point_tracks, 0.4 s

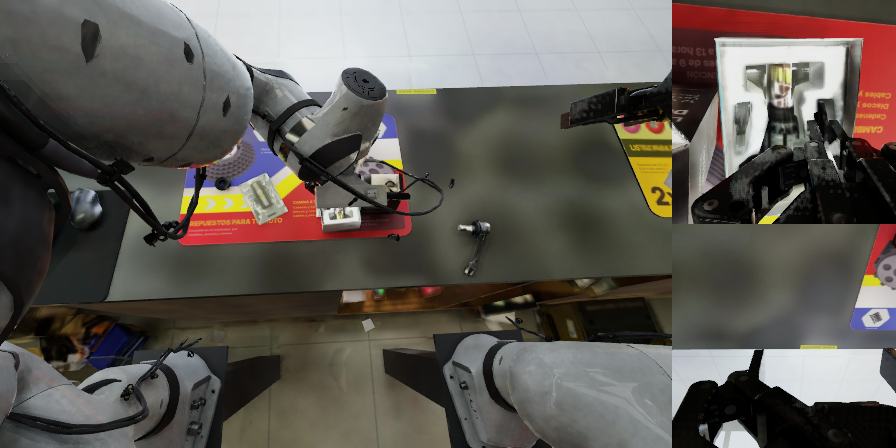R 368 -147 423, -3 -10 99, -100 5 -2, 88. L -19 -65 721, -18 38 91, -97 7 -22, 13. Camera 711, 2 -36 -93
0: (698.2, 92.4, 0.303)
1: (630.2, 119.2, 0.424)
2: (556.5, 122.7, 0.421)
10: (337.1, 170.3, 0.612)
11: (321.6, 197.7, 0.718)
12: (334.6, 197.0, 0.725)

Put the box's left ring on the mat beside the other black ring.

10: (336.5, 171.0, 0.616)
11: (321.2, 198.0, 0.721)
12: (334.2, 197.3, 0.728)
